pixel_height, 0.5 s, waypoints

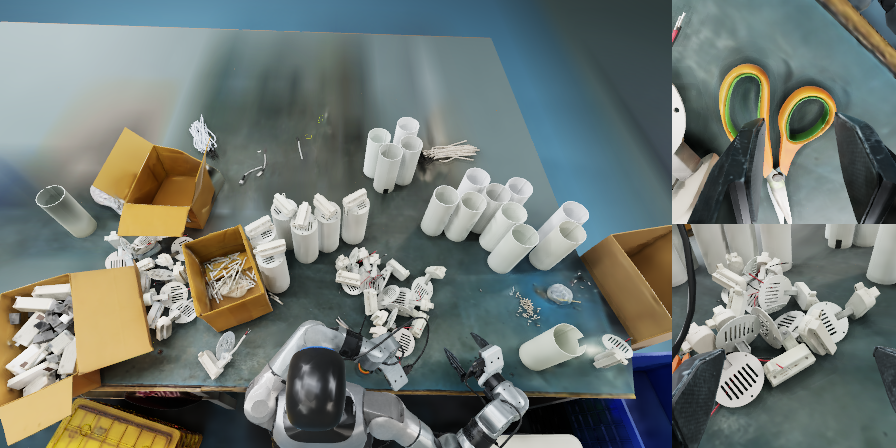R 350 942 242, -44 29 85, 89 6 44, 82. L 140 1070 213, -5 100 -6, -81 -7 -58, 35. Camera 1123, 2 84 54, 100 -3 0

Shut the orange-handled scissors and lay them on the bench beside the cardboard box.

R460343181 L376360043513502502501
